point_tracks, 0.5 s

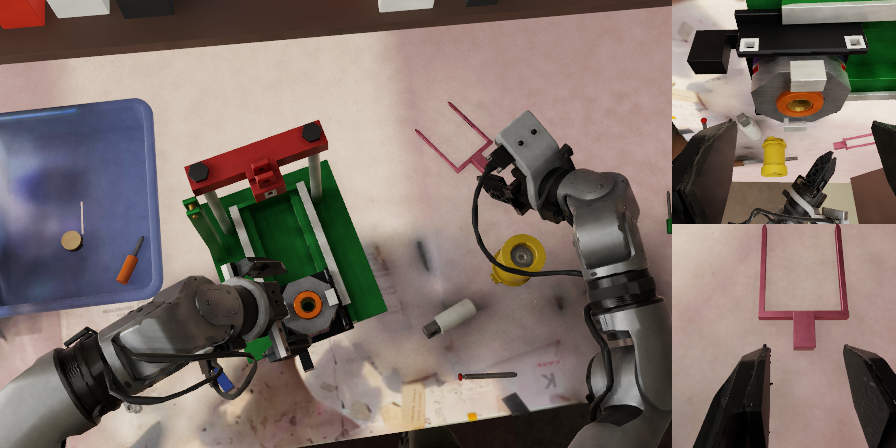R 197 -67 919, -44 -27 85, 75 -64 18, 40. L -47 88 810, 46 5 89, -35 -91 23, 74. Camera 899, 0 -27 -96
0: (566.4, 191.9, 0.817)
1: (479.7, 184.1, 0.914)
2: (514.2, 153.5, 0.925)
10: (226.6, 312.0, 0.704)
11: (277.9, 265.6, 0.821)
12: (307.0, 347.5, 0.799)

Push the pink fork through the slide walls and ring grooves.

0: (559.5, 189.2, 0.828)
1: (474.6, 181.5, 0.925)
2: (508.8, 151.3, 0.936)
10: (226.7, 312.0, 0.704)
11: (277.9, 265.5, 0.821)
12: (307.1, 347.7, 0.799)
